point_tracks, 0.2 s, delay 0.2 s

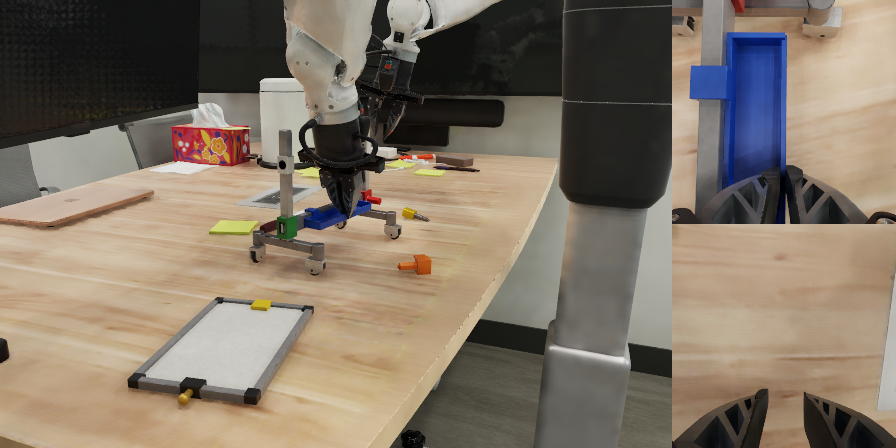R 100 -206 1208, -20 93 32, -92 -29 25, 19. L 15 -21 882, 14 87 48, 83 16 -54, 3. Camera 294, 0 -96 -27
0: (394.3, 76.0, 1.170)
1: (389.8, 133.1, 1.203)
2: (373.2, 128.8, 1.213)
10: (335.0, 141.2, 0.824)
11: (351.4, 212.0, 0.876)
12: (339.7, 209.9, 0.888)

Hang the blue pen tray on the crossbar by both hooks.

0: (394.2, 75.9, 1.170)
1: (389.5, 133.0, 1.203)
2: (373.3, 128.8, 1.213)
10: (340.6, 142.1, 0.816)
11: (356.2, 213.5, 0.868)
12: (345.7, 211.6, 0.879)
